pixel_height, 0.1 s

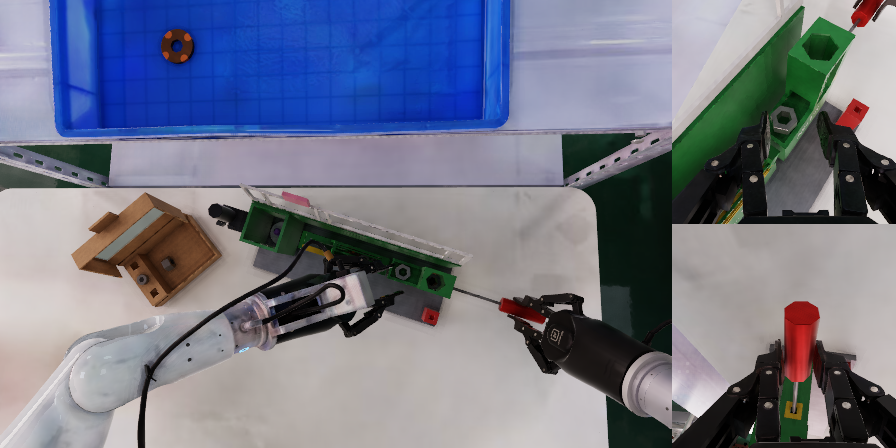R 209 777 -60, -34 90 28, -30 18 -94, 22. L 8 736 -13, 72 66 22, 31 -1 -95, 37. Camera 870, -11 99 11, 99 11 0

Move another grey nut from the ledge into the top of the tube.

R518310093500500500478 L393278131501500500501
